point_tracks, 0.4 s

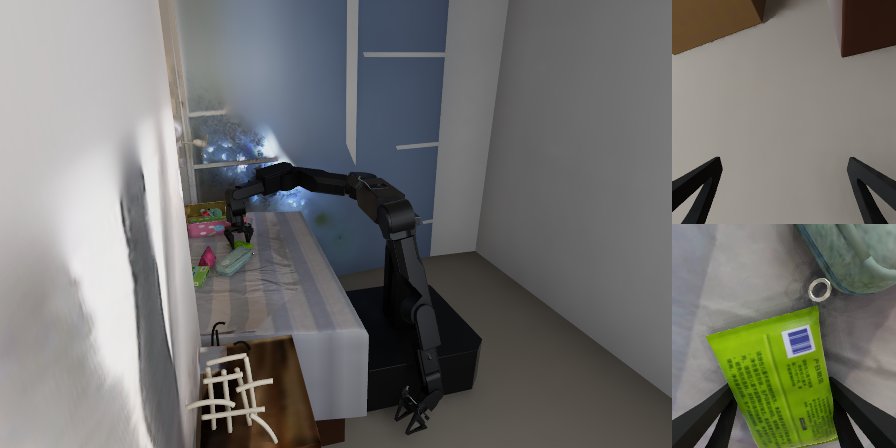R -423 93 1873, 7 97 24, -80 20 -56, 68. L 251 755 1591, -71 69 -16, -25 -4 97, 99. Base. Camera 796, 0 -93 -37
0: (237.0, 218.6, 1.844)
1: (249.6, 242.7, 1.898)
2: (231.2, 247.2, 1.849)
10: (424.3, 400.8, 1.610)
11: (396.6, 417.3, 1.649)
12: (409.4, 433.0, 1.533)
base: (0.000, 0.000, 0.000)

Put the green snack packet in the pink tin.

0: (236.6, 218.4, 1.845)
1: (244.9, 243.5, 1.887)
2: (235.2, 245.9, 1.861)
10: (424.4, 400.7, 1.610)
11: (396.7, 417.3, 1.649)
12: (409.5, 433.0, 1.533)
